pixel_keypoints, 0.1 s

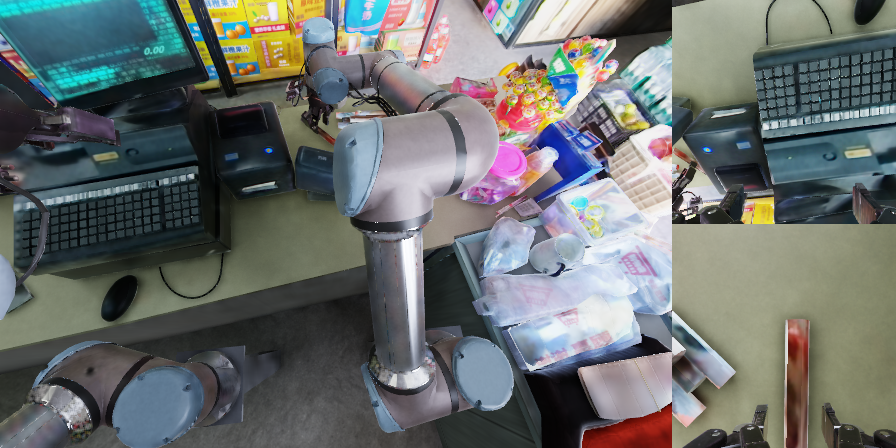R -53 -331 924, -4 39 92, -67 67 -31, 46. L -369 -123 403, -6 -10 99, -100 6 -6, 87. Camera 761, 4 -39 -92

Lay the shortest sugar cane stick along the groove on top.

R484310500490348499479361502
